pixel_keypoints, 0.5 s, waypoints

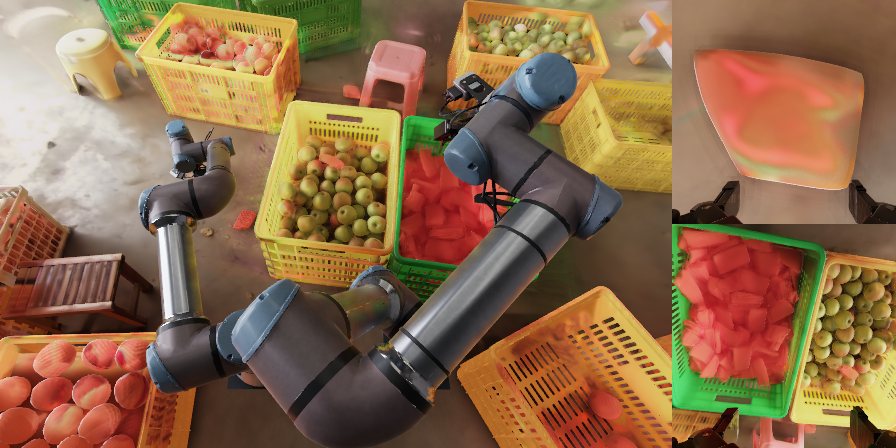R 275 -182 799, -3 3 100, -100 -2 -3, 88. L -588 -192 1603, -2 51 86, 36 81 -47, 87. Camera 1305, 2 -51 -86

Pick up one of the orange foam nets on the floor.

R649352500 L364406504374447504370419504
